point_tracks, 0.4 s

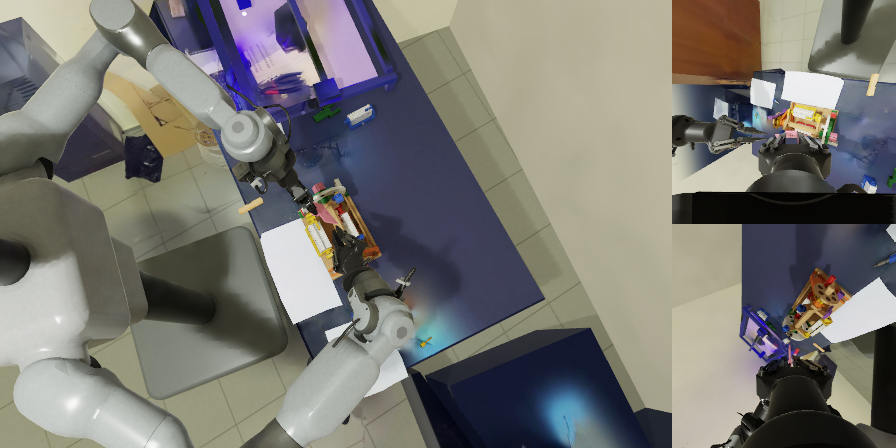R 1 15 1049, -29 -56 78, -49 79 38, 14. L -57 -36 1074, 38 49 79, -50 -60 62, 27. Camera 1344, 0 -25 -97
0: (352.6, 262.0, 0.955)
1: (339.8, 224.6, 1.042)
2: (332.7, 235.9, 1.055)
10: (289.4, 180.7, 0.980)
11: (307.6, 203.3, 1.089)
12: (316.9, 214.8, 1.059)

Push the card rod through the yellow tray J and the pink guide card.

0: (357.0, 273.9, 0.946)
1: (343.5, 235.2, 1.033)
2: (336.3, 246.6, 1.045)
10: (287.9, 181.2, 0.984)
11: (309.9, 207.3, 1.083)
12: (314.4, 211.4, 1.070)
